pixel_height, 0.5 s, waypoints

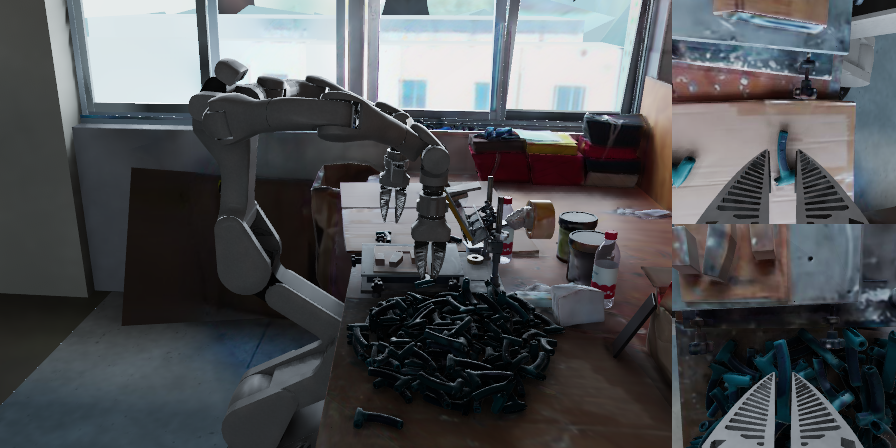R 250 737 1598, -1 100 -1, 100 0 -9, 18. L 189 744 2098, -7 100 -4, -100 -7 0, 33. Base. Camera 809, 0 34 94, 100 0 0

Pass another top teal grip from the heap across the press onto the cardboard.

R430272087500500499491 L393214082500500497501 B500500500
